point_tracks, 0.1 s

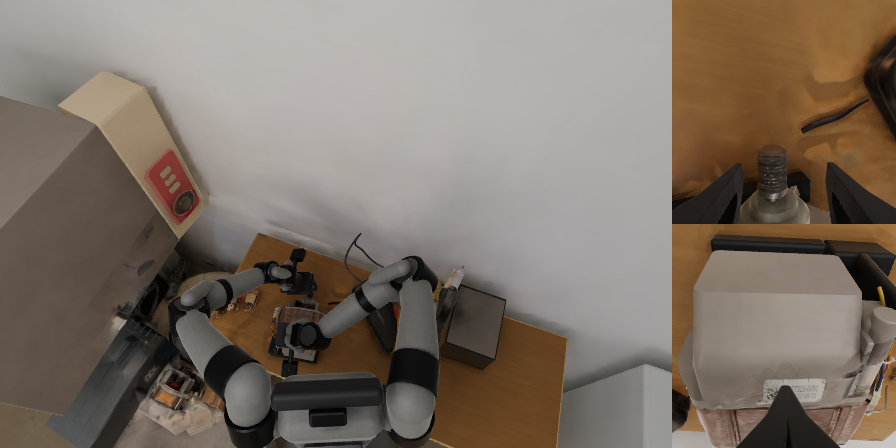R -116 337 1212, -1 30 95, -99 -12 3, 0. L -89 210 1348, 43 31 85, 90 -7 -43, 44. Camera 1366, -2 -52 -85
0: (293.5, 335.4, 1.098)
1: (300.5, 337.5, 1.212)
2: (293.9, 336.6, 1.213)
10: (290.1, 280.5, 1.246)
11: (317.6, 287.5, 1.334)
12: (300.7, 287.5, 1.361)

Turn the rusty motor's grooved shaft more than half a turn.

0: (293.8, 335.7, 1.099)
1: (300.7, 338.0, 1.213)
2: (294.1, 337.2, 1.213)
10: (290.9, 281.2, 1.249)
11: (318.0, 287.9, 1.339)
12: (301.2, 287.9, 1.365)
